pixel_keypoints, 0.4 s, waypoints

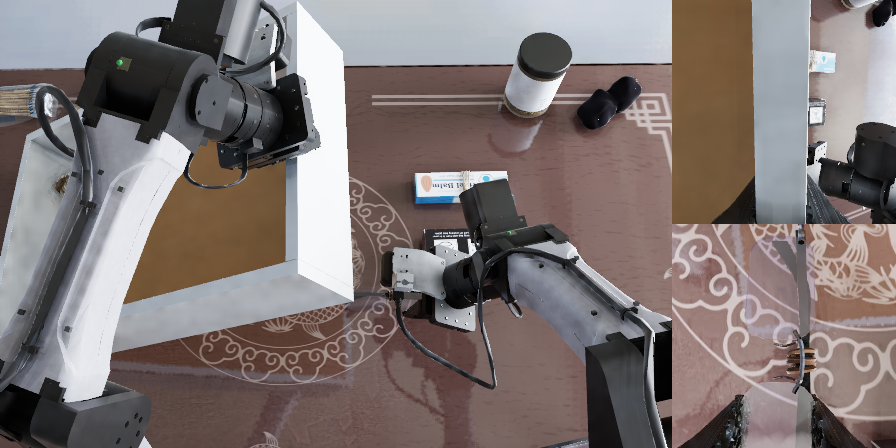R 105 108 845, -52 32 79, 8 -90 42, 31. L -31 -89 653, 48 7 88, 86 -23 -45, 15. Camera 860, -2 -42 -91

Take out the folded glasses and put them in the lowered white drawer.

R699573456628638457626588456 L403333498481364504465372494
